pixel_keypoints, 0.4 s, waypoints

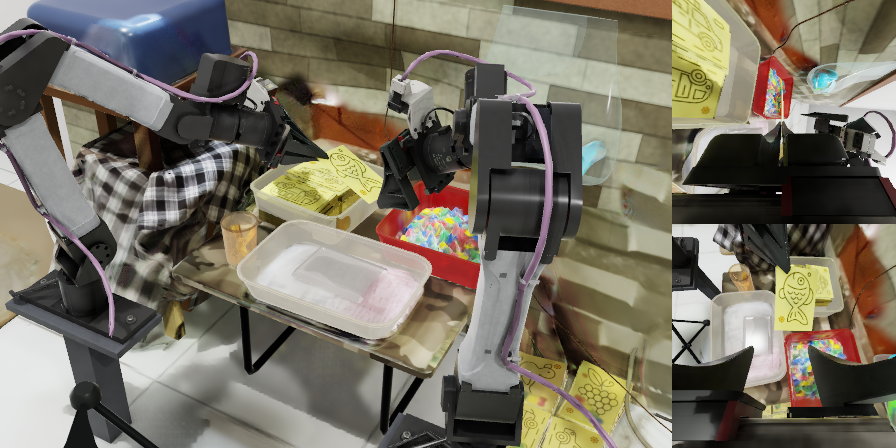R 94 -58 1087, -69 10 72, 58 -51 64, 87. L -27 -114 1169, 86 10 51, 42 -70 -58, 1. Camera 721, 1 -83 -55

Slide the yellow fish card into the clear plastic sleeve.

R626424500542469499581418501 L411387483482391482479404480
